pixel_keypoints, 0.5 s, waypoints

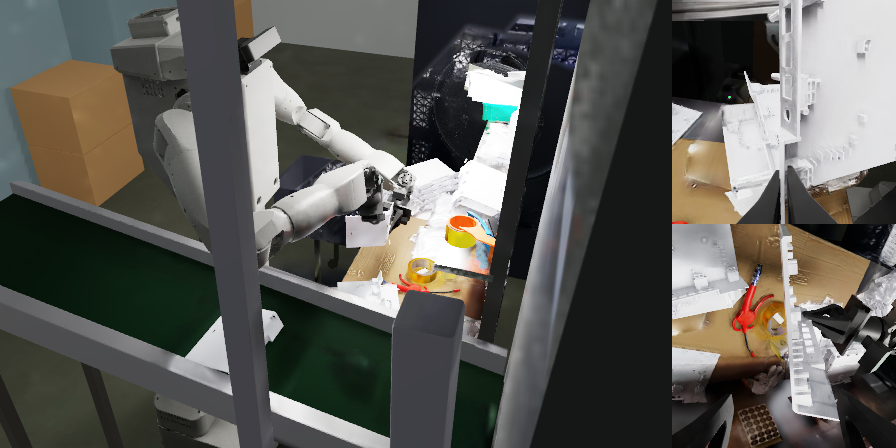R 115 -36 1830, 17 42 89, 0 -90 43, 65. L 177 21 2052, -34 76 -56, -94 -29 17, 4. Camera 1418, 0 -83 -56

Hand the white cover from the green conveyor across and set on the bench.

R531442477538497475537448480 L570458541556502558560504559
